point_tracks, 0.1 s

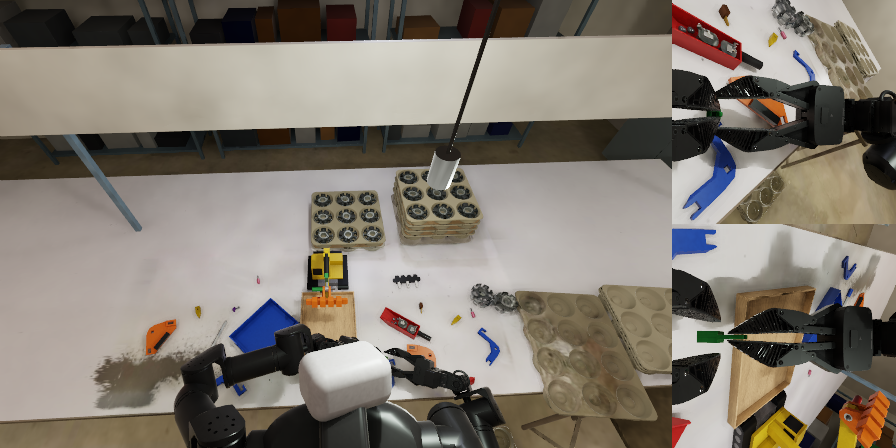R 174 473 1146, -82 -8 57, 26 -94 23, 32. L 154 463 1130, 85 34 40, -26 93 -25, 4. Camera 1258, 0 -64 -77
0: (418.3, 369.7, 1.077)
1: (383.9, 365.8, 1.140)
2: (387.2, 350.6, 1.152)
10: (351.5, 350.9, 1.082)
11: (379.5, 361.1, 1.127)
12: (381.1, 353.8, 1.133)

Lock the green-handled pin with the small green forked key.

0: (426.3, 372.6, 1.062)
1: (391.0, 368.6, 1.124)
2: (394.3, 352.9, 1.137)
10: (351.5, 350.9, 1.082)
11: (379.6, 360.4, 1.127)
12: (380.9, 354.4, 1.132)
